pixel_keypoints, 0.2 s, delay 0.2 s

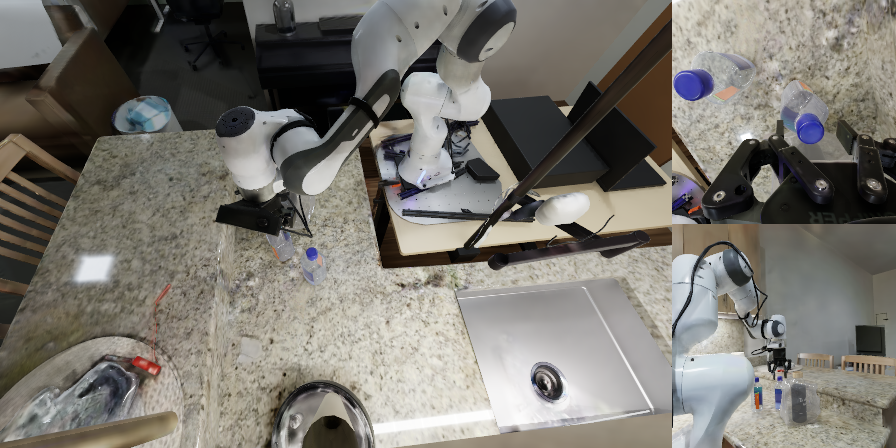R -169 7 740, -1 51 86, -97 -21 12, 64. Camera 823, 1 -50 -87

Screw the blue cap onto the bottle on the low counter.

R424451435449497447422487446
